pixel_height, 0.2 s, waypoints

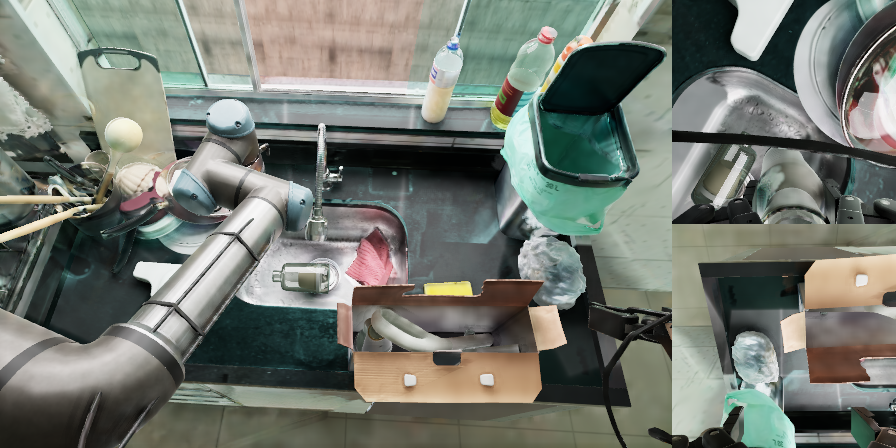R 383 552 161, 4 88 47, -100 1 8, 87. L -179 860 493, 0 100 0, -45 0 89, 55. Camera 1135, 0 88 47, 100 0 0

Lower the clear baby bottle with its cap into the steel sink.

R627313583 L280228160500500500460
